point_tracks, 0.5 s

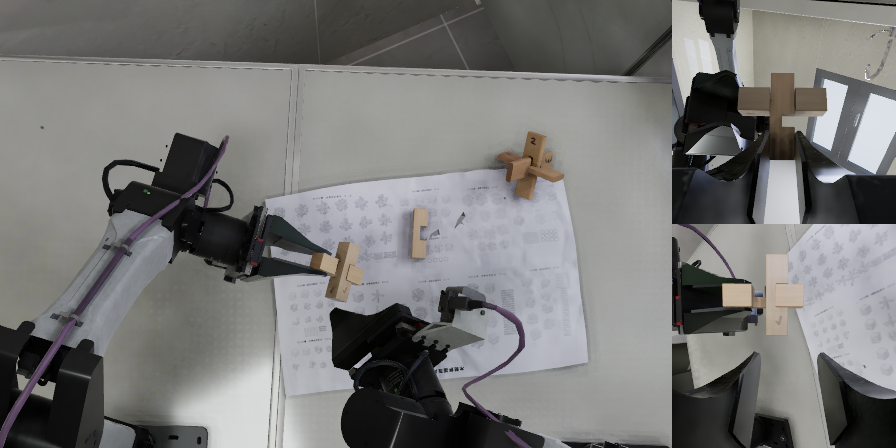R 24 113 848, -28 -69 67, 70 33 63, 47. L -23 46 865, 91 30 27, 25 -94 22, 19. Camera 1028, 0 -17 -99
0: (390.3, 410.6, 0.768)
1: (336.0, 314.1, 0.827)
2: (376.0, 328.3, 0.869)
10: (219.0, 232.4, 0.833)
11: (320.5, 247.2, 0.870)
12: (312.1, 278.8, 0.861)

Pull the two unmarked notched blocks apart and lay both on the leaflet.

0: (385.5, 410.8, 0.761)
1: (328.2, 316.1, 0.822)
2: (368.5, 331.1, 0.865)
10: (218.8, 232.2, 0.833)
11: (318.2, 254.7, 0.868)
12: (313.9, 270.9, 0.863)
